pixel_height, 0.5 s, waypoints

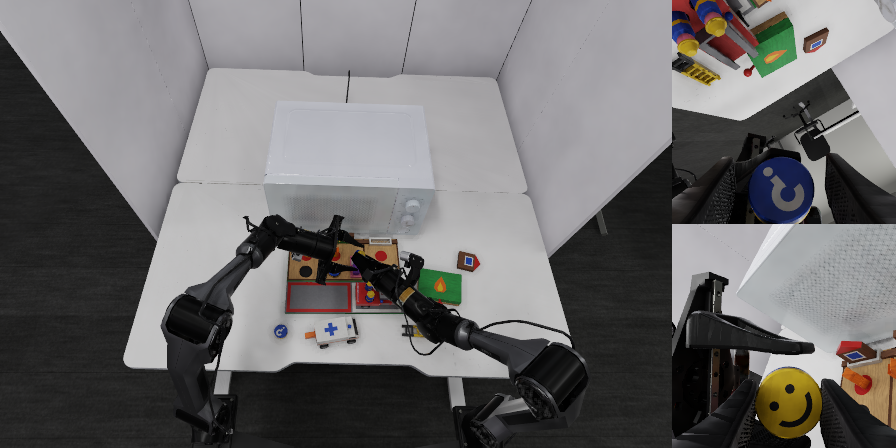R 82 841 420, -65 18 74, 52 81 27, 35. L 65 849 430, 86 51 1, 26 -45 85, 50. Camera 1073, 2 85 52, 100 -2 0

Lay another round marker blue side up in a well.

R362259232500500500489 L355257224500500500473
